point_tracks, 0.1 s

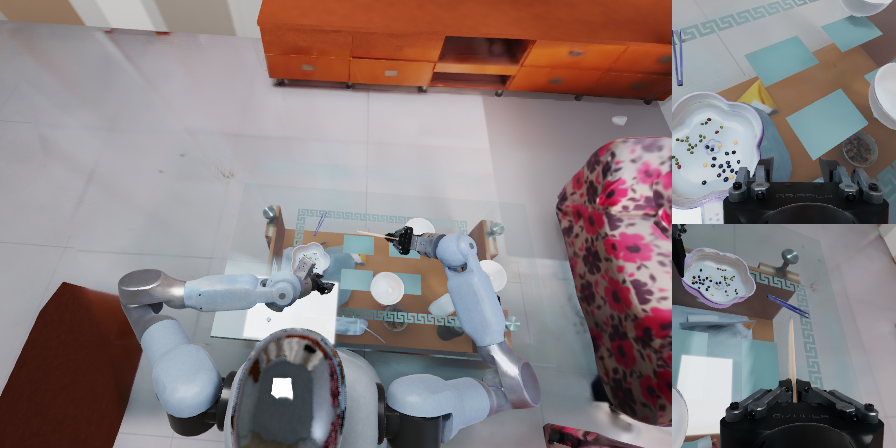R 171 43 1162, -54 -10 84, 18 -98 0, 5. L -28 200 1181, 40 8 91, 78 49 -39, 51. Camera 1226, 2 -43 -90
0: (410.0, 241.4, 1.061)
1: (384.5, 240.0, 1.162)
2: (385.7, 232.9, 1.162)
10: (312.3, 283.4, 1.071)
11: (335.9, 286.2, 1.167)
12: (320.3, 275.2, 1.194)

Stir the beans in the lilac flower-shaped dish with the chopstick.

0: (410.0, 241.3, 1.061)
1: (384.6, 239.2, 1.162)
2: (385.6, 233.5, 1.161)
10: (300.1, 287.0, 1.058)
11: (321.9, 289.1, 1.163)
12: (302.8, 278.9, 1.185)
